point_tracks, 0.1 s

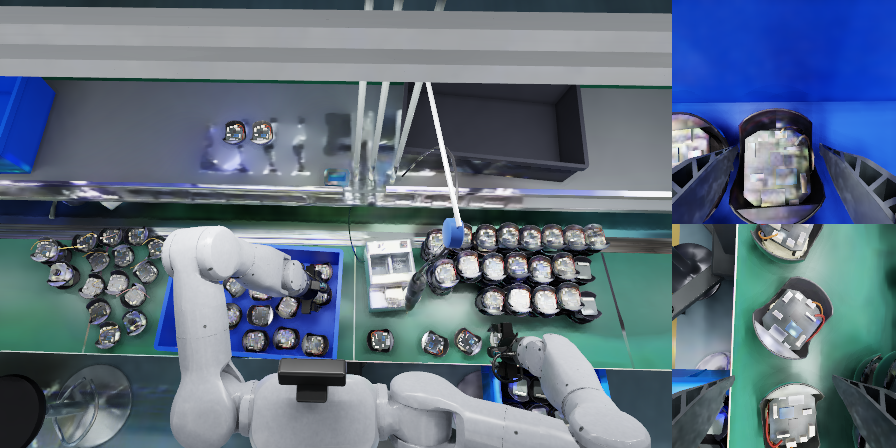R 446 352 1130, -18 18 97, -3 -98 18, 79. L -52 224 1230, 38 35 86, -7 93 -35, 69. Camera 1254, -1 -35 -94
0: (517.0, 352.0, 1.014)
1: (492.6, 364.4, 1.121)
2: (489.3, 328.6, 1.139)
10: (302.2, 287.6, 1.127)
11: (318.2, 310.0, 1.214)
12: (320.5, 281.6, 1.246)

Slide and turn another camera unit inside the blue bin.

0: (519.6, 351.8, 1.015)
1: (495.3, 364.2, 1.122)
2: (491.9, 328.3, 1.140)
10: (302.1, 287.6, 1.127)
11: (318.2, 309.8, 1.215)
12: (320.5, 281.6, 1.246)
